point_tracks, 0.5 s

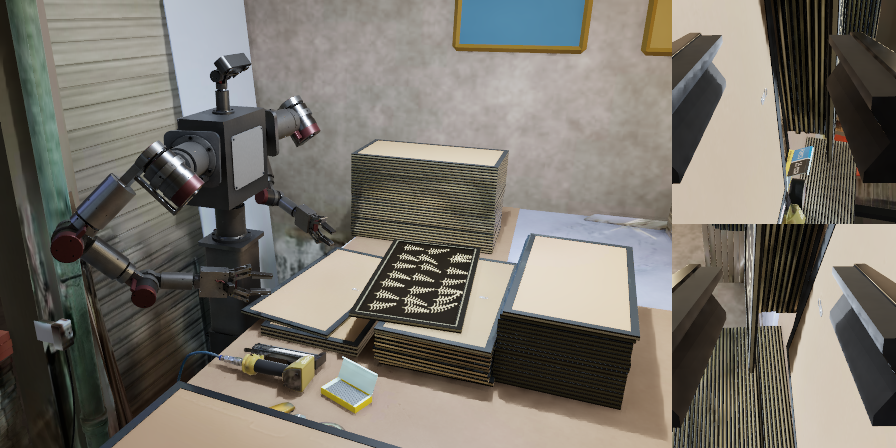R -205 180 1800, 97 5 24, -12 95 27, 38. L -18 50 2225, 63 45 -64, 14 -87 -47, 38. Camera 932, 0 -94 -34
0: (227.3, 282.6, 1.772)
1: (268.6, 274.9, 1.792)
2: (266.9, 292.7, 1.808)
10: (311.7, 223.1, 2.301)
11: (332.2, 230.7, 2.211)
12: (330.1, 244.1, 2.239)

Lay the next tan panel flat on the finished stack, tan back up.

0: (221.1, 281.5, 1.790)
1: (262.3, 275.6, 1.811)
2: (259.8, 293.2, 1.827)
10: (305.3, 224.0, 2.298)
11: (325.2, 232.8, 2.208)
12: (322.8, 245.9, 2.236)
